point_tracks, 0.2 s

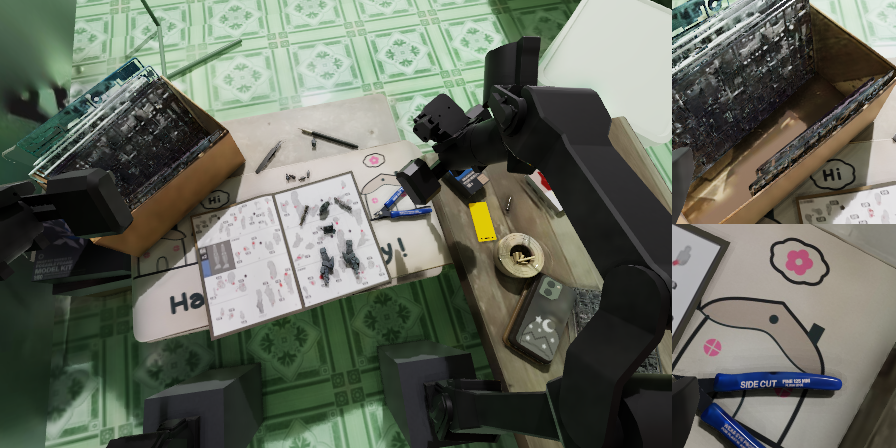R 155 -110 518, -31 -3 95, 73 -65 22, 86. L -307 -45 330, -11 -52 84, 99 -14 5, 86. Camera 584, 0 -29 -96
0: (473.8, 147.9, 0.405)
1: (402.3, 180.4, 0.507)
2: (441.7, 145.0, 0.530)
10: (-36.4, 247.2, 0.229)
11: (113.7, 178.6, 0.332)
12: (17.5, 191.1, 0.327)

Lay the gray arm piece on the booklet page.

done
